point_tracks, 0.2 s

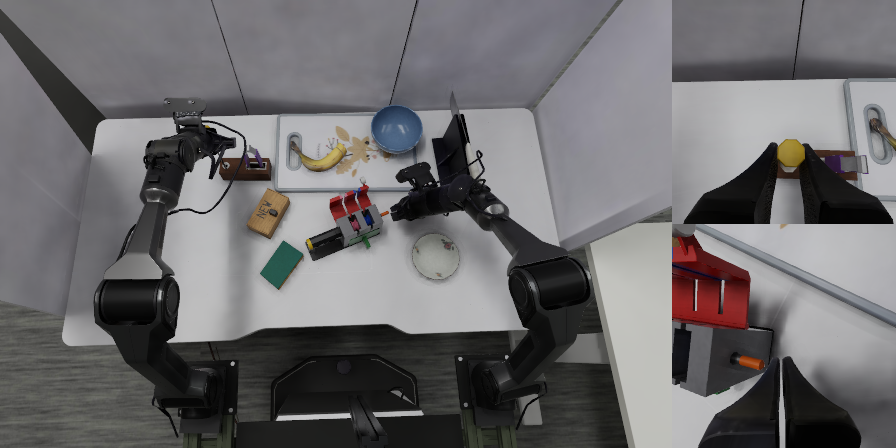R 144 -34 983, -52 11 85, 77 -36 52, 0. L -276 -190 905, 1 -34 94, 100 1 0, 15. Camera 998, 0 -30 -95
0: (433.0, 201.6, 0.881)
1: (393.7, 211.0, 0.978)
2: (399.6, 208.1, 0.988)
10: (191.2, 145.9, 0.792)
11: (217.5, 137.1, 0.905)
12: (201.7, 137.0, 0.905)

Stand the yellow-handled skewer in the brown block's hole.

0: (433.0, 201.6, 0.881)
1: (393.8, 210.9, 0.977)
2: (399.6, 208.0, 0.988)
10: (190.1, 147.0, 0.789)
11: (212.6, 134.6, 0.899)
12: (203.4, 134.6, 0.899)
